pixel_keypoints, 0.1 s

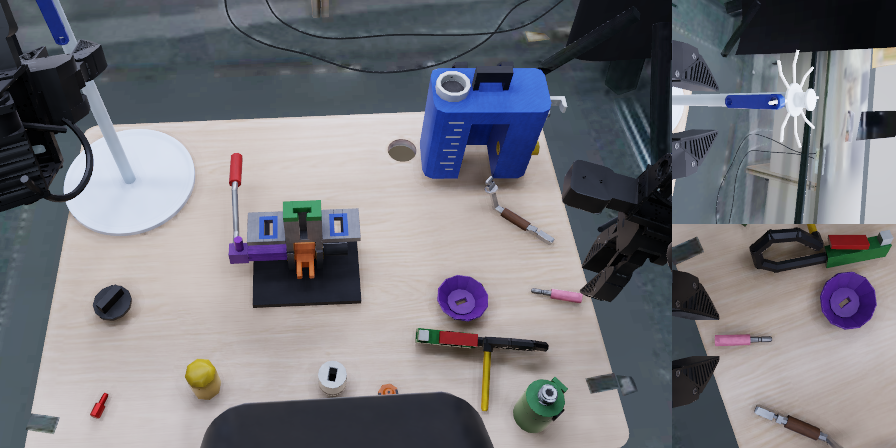R 356 75 931, -13 50 85, 27 -81 52, 35. L -310 -191 768, -18 -46 87, 97 -20 9, 38. Camera 906, 0 -54 -84

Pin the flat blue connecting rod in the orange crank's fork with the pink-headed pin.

R800517500754608499757553501 L202263479249215482193233480
